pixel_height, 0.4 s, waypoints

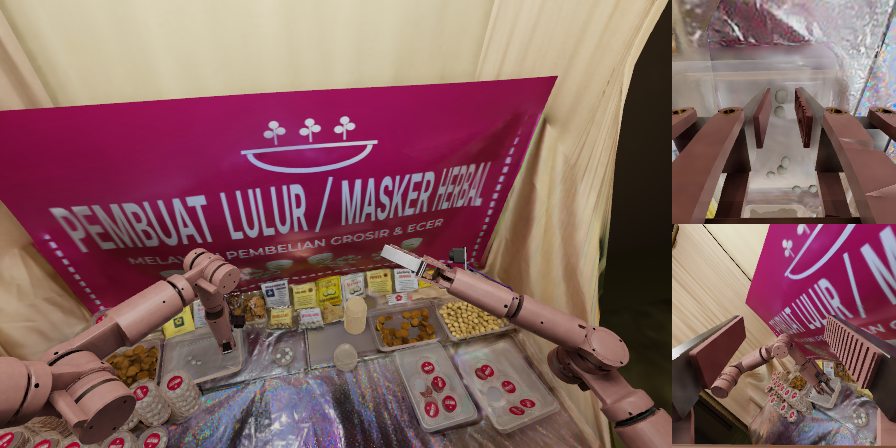R 91 379 392, -88 -13 46, 28 65 71, 68. L -278 797 451, 0 100 0, 29 0 -96, 22. Base. Camera 833, 0 63 77, 100 0 0

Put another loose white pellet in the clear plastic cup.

R389251454500500500501 L232350026500500500502 B500500500
